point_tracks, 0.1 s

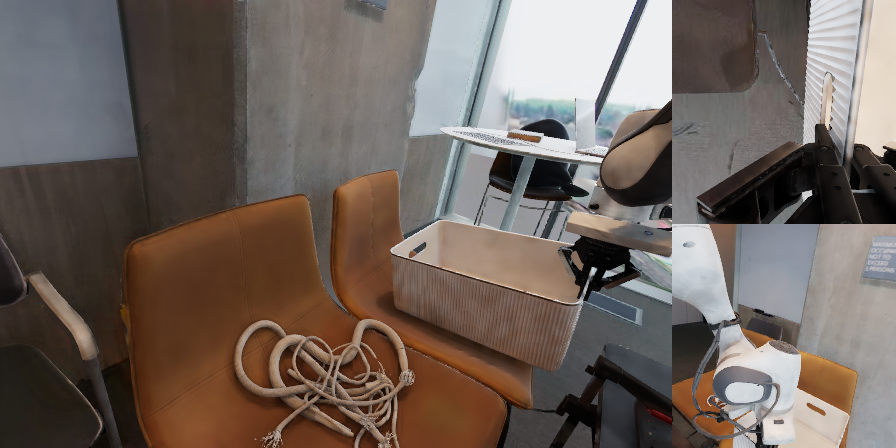R 495 138 649, -5 92 38, -75 -28 60, 5. Camera 489, 10 -91 -41
0: (605.6, 238.8, 0.604)
1: (591.6, 295.9, 0.641)
2: (576.4, 290.8, 0.657)

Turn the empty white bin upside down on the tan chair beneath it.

0: (605.1, 185.9, 0.581)
1: (599.7, 249.2, 0.611)
2: (586.4, 247.4, 0.623)
